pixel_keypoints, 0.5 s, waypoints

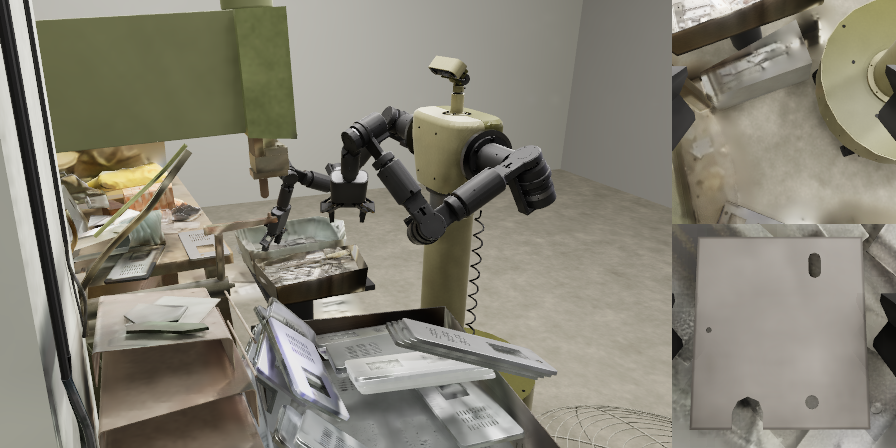R -259 96 2339, -27 77 58, 47 -42 78, 76. L 31 -14 1688, -2 54 84, 100 0 2, 72. Camera 802, 0 -94 -34

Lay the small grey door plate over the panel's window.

R441502500430543504441530497 L512456500525493500496493500
